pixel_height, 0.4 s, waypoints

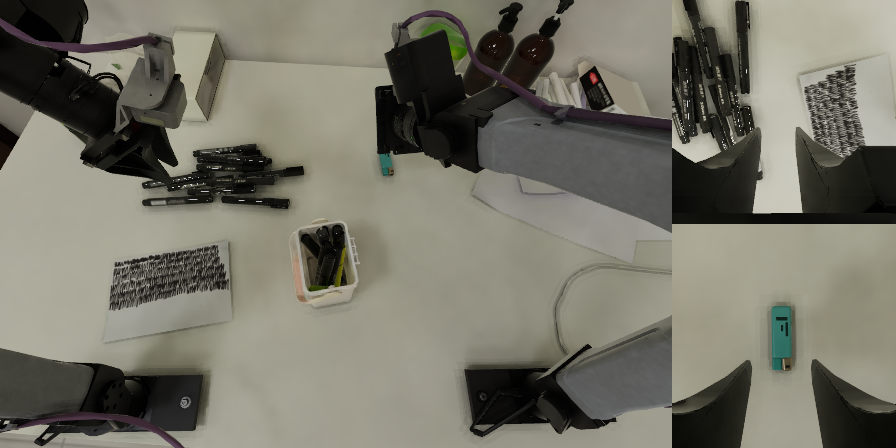R 109 459 369, -8 68 73, 99 -1 11, 45. L -226 367 240, 58 81 -6, -6 -3 -100, 25. Camera 564, 0 92 39, 100 -1 0

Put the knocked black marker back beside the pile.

done
